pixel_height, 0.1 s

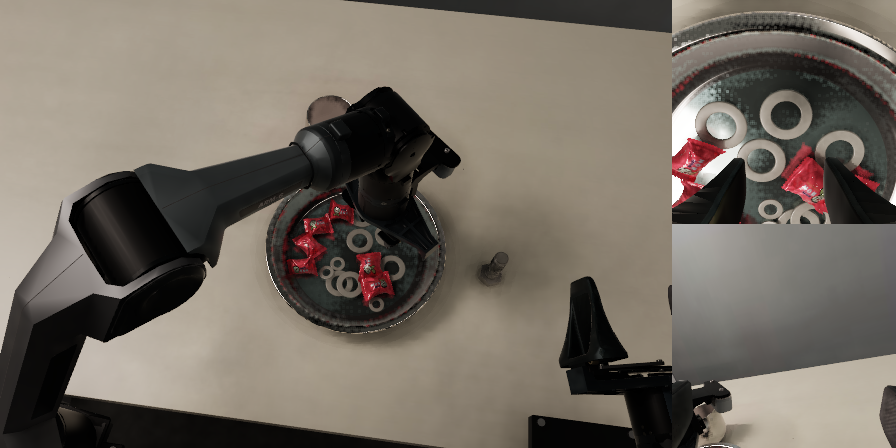R 261 492 160, -7 -4 100, 95 31 8, 100. L 56 685 315, 1 100 1, 64 0 -77, 42. Camera 741, 0 91 42, 100 0 0

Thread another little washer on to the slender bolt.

R637296249 L367231060498478501499
